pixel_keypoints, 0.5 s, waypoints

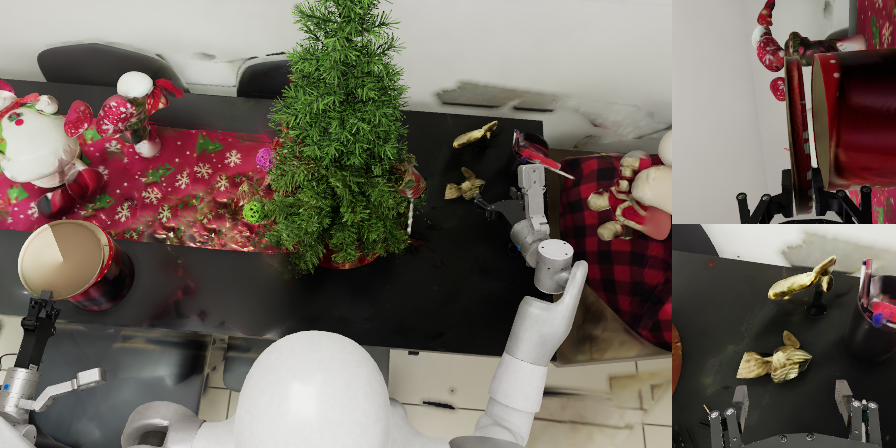R 346 -58 1256, -17 -54 83, 98 -17 9, 71. L -554 144 1125, 13 -92 36, -1 36 93, 15. Camera 1299, 2 -37 -93

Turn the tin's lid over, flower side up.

L194705493216614488211609500
